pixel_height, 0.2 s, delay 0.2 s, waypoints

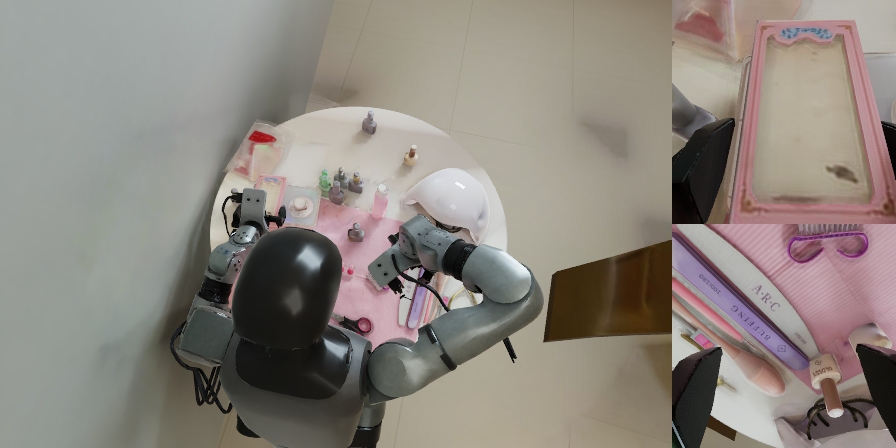R 153 799 300, 7 100 3, -51 1 86, 75. L -166 861 475, 12 51 85, 99 2 -15, 80. Camera 897, 0 90 45, 100 0 0

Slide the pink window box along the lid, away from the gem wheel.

R409267099500500500501 L254200090510506497499
